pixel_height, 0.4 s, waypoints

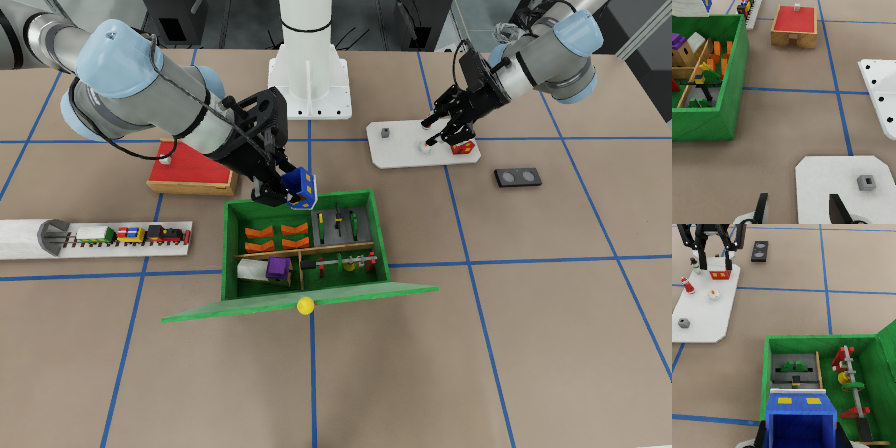R -57 476 297, 54 84 4, 10 -1 -100, 56. L 250 546 498, -62 78 -4, -8 -1 100, 54. Camera 707, 4 91 42, 100 -5 0

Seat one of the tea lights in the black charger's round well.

R258215151496499553460 L431133106503499450501
